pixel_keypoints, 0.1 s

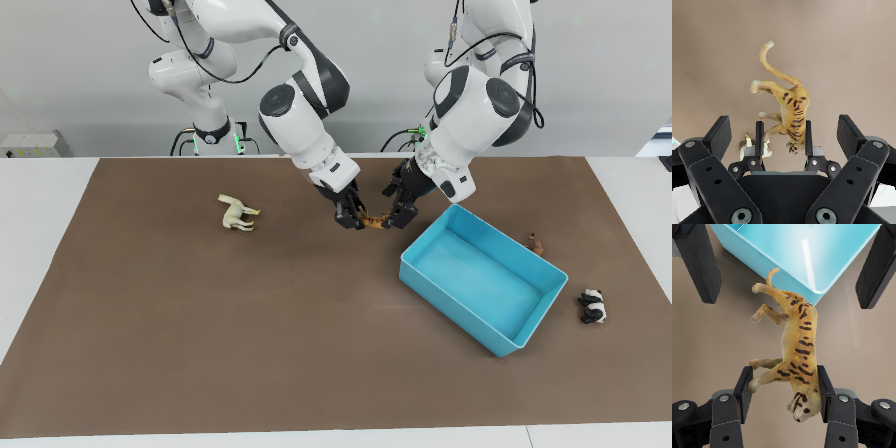R 54 -16 875, 46 56 69, -7 80 -59, 51. L 108 -30 845, -44 49 75, -11 80 -59, 87. Camera 883, 2 -59 -81

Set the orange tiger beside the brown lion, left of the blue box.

R500441500524482487523497514 L572447516540521513542465513
